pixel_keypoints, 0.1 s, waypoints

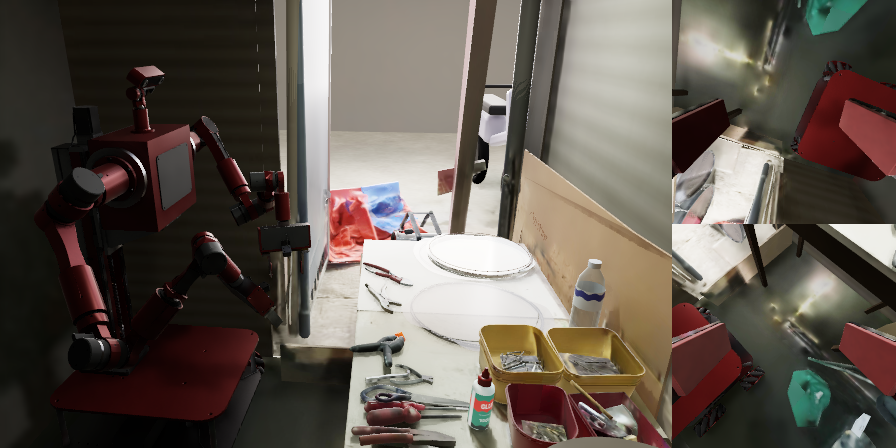R -183 240 1364, 43 67 61, 62 27 -74, 92. L -157 149 1626, 4 98 18, -97 8 -22, 92. Base. Camera 773, 0 -94 -34

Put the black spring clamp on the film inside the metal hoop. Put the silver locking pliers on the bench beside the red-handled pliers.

R407594500421622500443647500 L449515500433573500468567500 B514497501
